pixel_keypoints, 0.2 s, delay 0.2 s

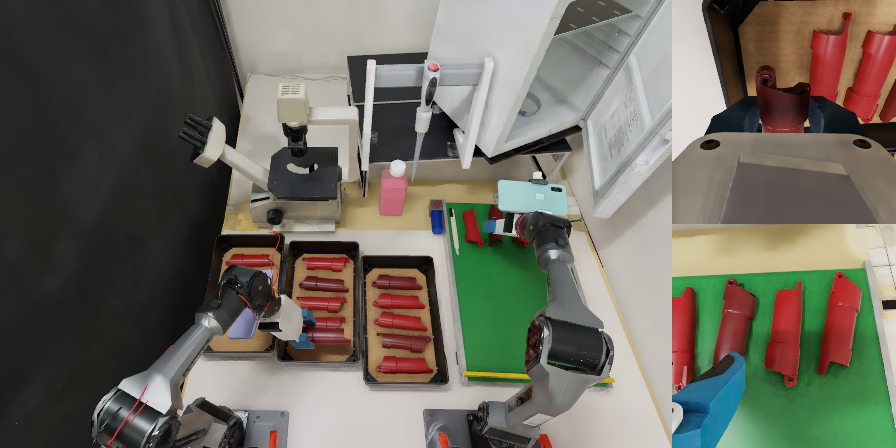R 427 19 1056, 13 -4 99, 99 9 -13, 45. L -60 253 931, 27 48 83, 3 -87 49, 36. Camera 1007, -2 -56 -83

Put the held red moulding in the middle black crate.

R679509510652501509681507508 L453645497473651496471684499
